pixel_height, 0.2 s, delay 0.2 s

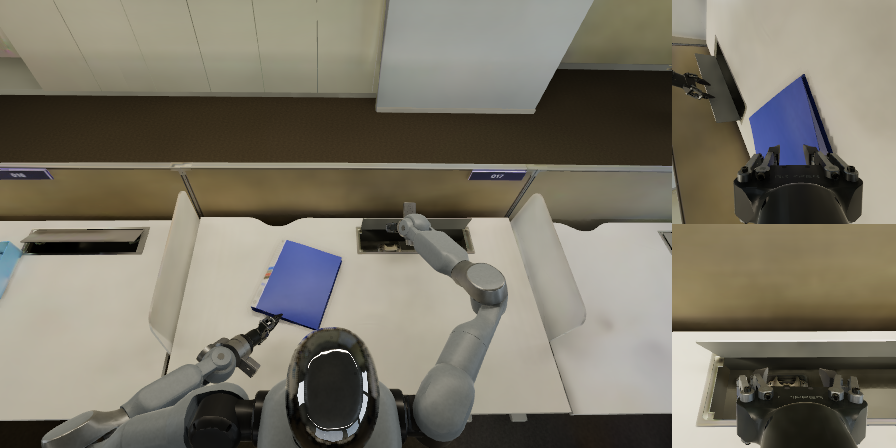R 290 1300 886, 0 83 56, 100 -1 0, 71. L -162 1289 488, 48 56 67, -43 82 -38, 34. Camera 1502, 2 82 57, 100 -3 0

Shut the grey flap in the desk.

R398213240501500500499 L279319214500500500501
